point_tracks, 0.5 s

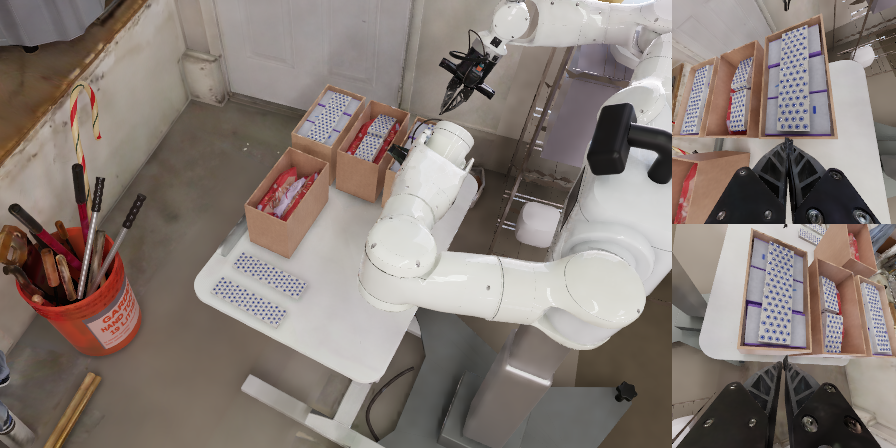R 263 -276 1473, -47 70 54, -84 -53 -5, 0. L 163 -109 1350, -12 7 99, 84 54 6, 0. Camera 1211, 0 -57 -82
0: (472.8, 70.2, 1.409)
1: (446.9, 113.3, 1.474)
2: (440.1, 108.9, 1.472)
10: (423.0, 166.5, 1.231)
11: (412.5, 177.9, 1.351)
12: (405.1, 173.1, 1.350)

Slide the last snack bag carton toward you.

0: (474.1, 64.8, 1.397)
1: (447.8, 108.5, 1.462)
2: (440.9, 104.0, 1.461)
10: (423.0, 161.5, 1.219)
11: (412.1, 173.6, 1.338)
12: (404.6, 168.7, 1.337)
